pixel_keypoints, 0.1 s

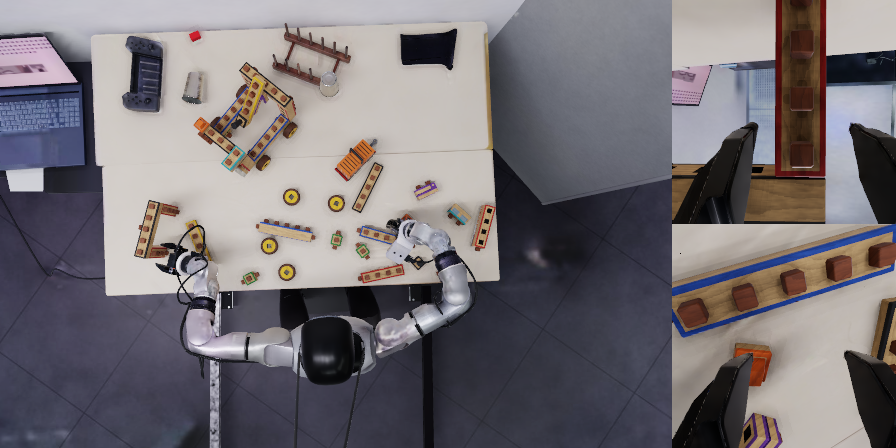R 176 14 1426, -24 -5 97, -86 -46 -24, 52. L -496 88 1400, -84 -19 51, -24 97 -4, 50. Camera 1505, 0 -5 -100

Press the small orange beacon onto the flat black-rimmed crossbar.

R578496510577508507561488517 L356561500324567500331526501
